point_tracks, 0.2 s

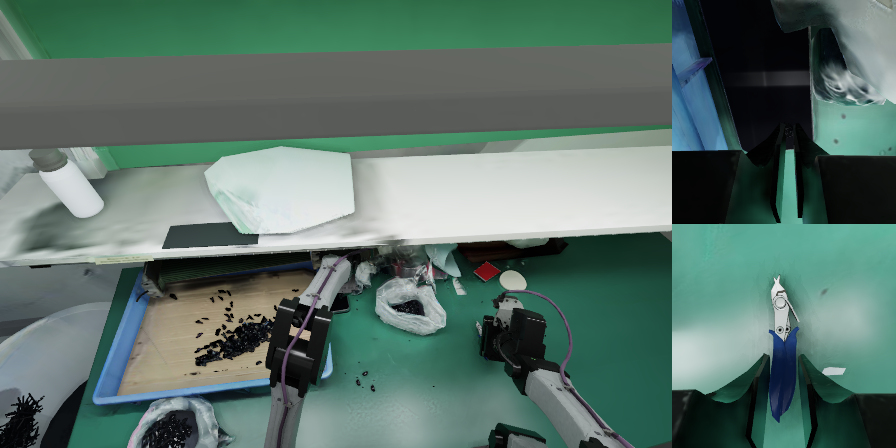R 404 316 839, 9 -2 100, 99 11 -9, 23. L 14 205 936, -3 36 93, 100 -3 4, 7. Camera 866, 0 -68 -73
0: (506.6, 362.5, 0.719)
1: (478.1, 340.6, 0.840)
2: (494.8, 342.9, 0.837)
10: (342.8, 285.0, 0.825)
11: (345.3, 292.1, 0.937)
12: (336.4, 292.5, 0.936)

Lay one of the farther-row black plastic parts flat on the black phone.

0: (506.3, 363.0, 0.719)
1: (482.3, 342.3, 0.839)
2: (490.0, 343.3, 0.838)
10: (342.8, 285.0, 0.824)
11: (344.1, 292.2, 0.936)
12: (337.5, 292.5, 0.936)
